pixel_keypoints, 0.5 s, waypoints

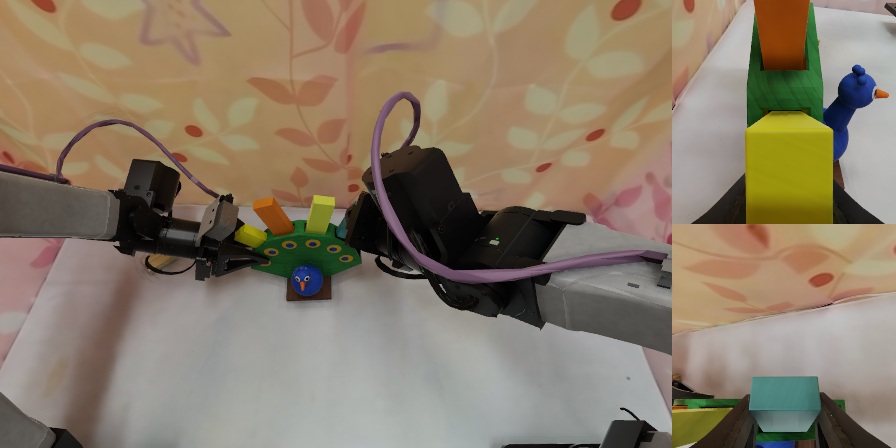R 36 -9 487, -36 -19 91, 88 26 40, 28. L -119 42 546, 94 18 28, 2 80 -60, 27. Camera 574, 0 -52 -86

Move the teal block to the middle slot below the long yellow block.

R566538517514493518526499496 L345521500425548515426532485
